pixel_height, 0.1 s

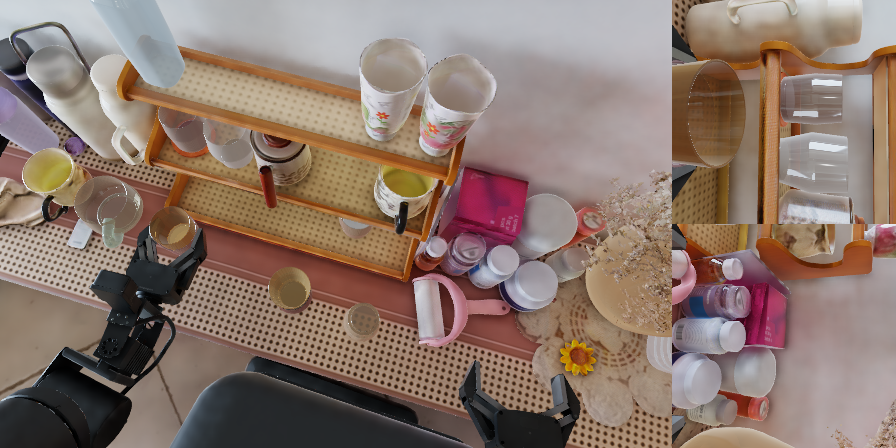R 252 636 10, 15 28 95, 99 -1 -15, 107. L -266 701 224, 23 16 96, 97 1 -23, 68. Camera 814, 0 95 32, 100 0 0

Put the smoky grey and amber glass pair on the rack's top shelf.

L186209175502500499481
